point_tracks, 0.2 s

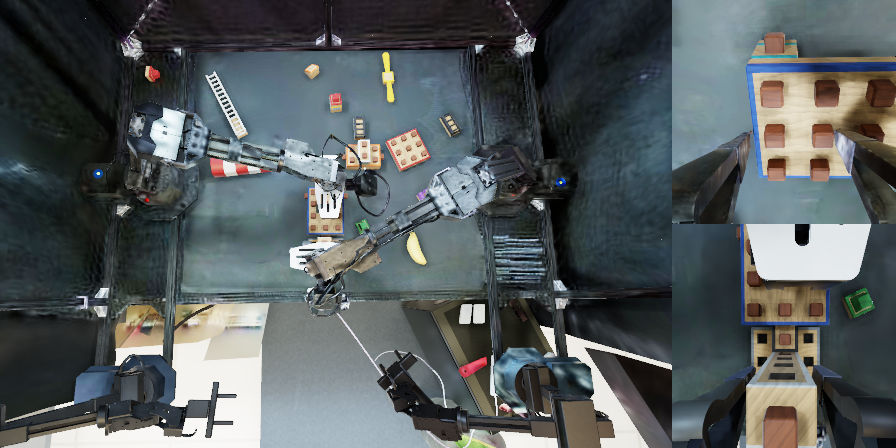R -26 60 921, -3 -7 100, 100 0 3, 47. L -27 -73 988, -4 16 99, 1 99 -15, 54. Camera 1035, 1 -19 -98
0: (325.0, 256.5, 0.802)
1: (311.4, 248.9, 0.921)
2: (338.8, 248.8, 0.922)
10: (326.0, 183.8, 0.869)
11: (325.6, 209.8, 0.982)
12: (325.4, 181.9, 0.993)

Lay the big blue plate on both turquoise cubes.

0: (324.7, 259.0, 0.800)
1: (311.7, 250.7, 0.919)
2: (339.6, 250.3, 0.920)
10: (326.2, 184.3, 0.861)
11: (325.8, 210.6, 0.973)
12: (325.5, 182.7, 0.985)
